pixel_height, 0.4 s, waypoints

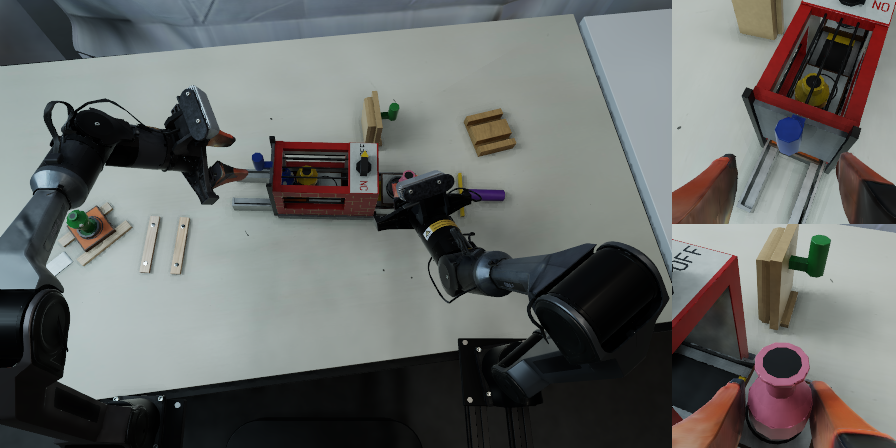R 143 775 343, -25 52 82, 95 -2 30, 30. L -149 693 353, 65 71 27, 37 0 -93, 53. Camera 869, 2 94 33, 100 -2 0

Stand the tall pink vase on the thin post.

R404178092509505505489 L232157176500500500499
